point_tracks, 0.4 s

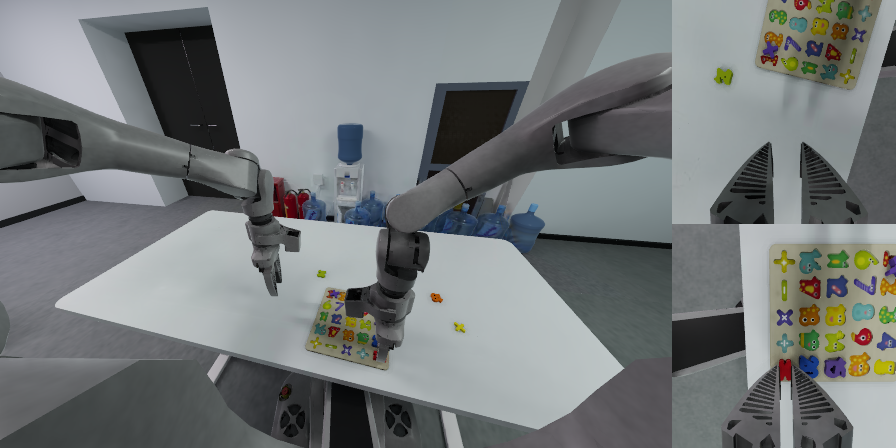R 115 335 531, 1 87 50, 23 -49 84, 17. L -190 196 652, 1 86 50, 0 50 -86, 45. Base. Camera 581, -1 -87 -50
0: (385.7, 324.6, 0.471)
1: (380.2, 361.0, 0.515)
2: (380.9, 346.3, 0.546)
10: (269.9, 256.2, 0.592)
11: (273.6, 294.1, 0.624)
12: (278.7, 278.4, 0.680)
base: (0.000, 0.000, 0.000)

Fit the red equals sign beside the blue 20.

0: (385.3, 325.5, 0.473)
1: (379.9, 360.8, 0.519)
2: (380.6, 347.9, 0.547)
10: (269.9, 256.1, 0.592)
11: (273.6, 294.0, 0.624)
12: (278.7, 278.3, 0.680)
base: (0.000, 0.000, -0.001)
